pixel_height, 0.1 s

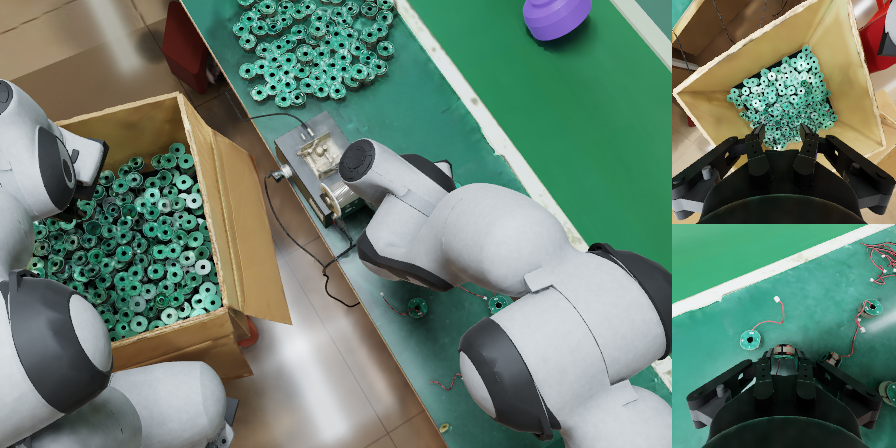R 197 1163 405, 51 86 2, 2 1 -100, 33. L -430 1037 400, 0 100 0, -20 0 -98, 55. Camera 1192, 0 95 32, 100 0 0

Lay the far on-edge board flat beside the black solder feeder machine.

R444220042497499511467 L083196155500500500501
